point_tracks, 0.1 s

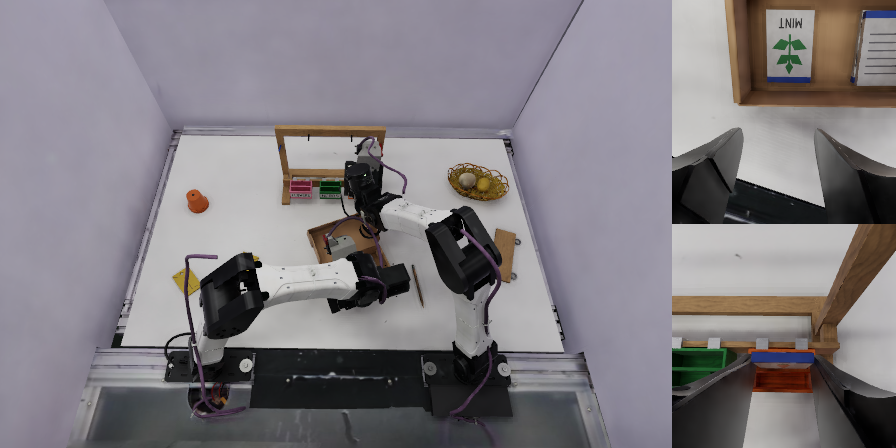R 71 -127 1073, 1 -58 82, 100 3 1, 43. L 24 175 933, -20 3 98, 93 -32 20, 61. Camera 974, 1 -50 -87
0: (363.1, 201.6, 0.975)
1: (350.0, 179.0, 1.073)
2: (372.1, 179.7, 1.073)
10: (358.3, 303.2, 0.815)
11: (360.9, 288.8, 0.941)
12: (330.5, 300.6, 0.925)

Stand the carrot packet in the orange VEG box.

0: (362.8, 202.7, 0.980)
1: (351.7, 179.8, 1.077)
2: (369.5, 180.3, 1.078)
10: (358.3, 303.2, 0.815)
11: (360.8, 288.8, 0.941)
12: (330.6, 300.5, 0.925)
